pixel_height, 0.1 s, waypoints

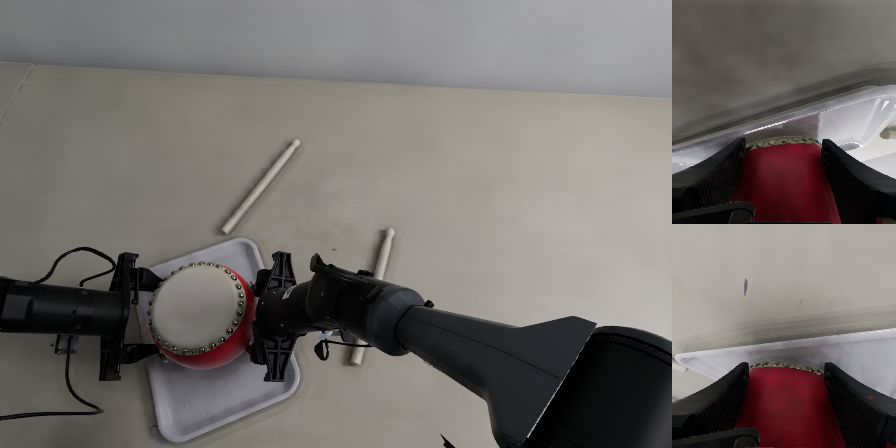R -113 590 161, -55 82 13, -2 14 -99, 68. L -244 593 164, 64 75 14, -1 -17 99, 70. Camera 619, 0 88 48, 100 0 0

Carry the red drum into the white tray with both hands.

R260317029502498499499 L166319025498498498499
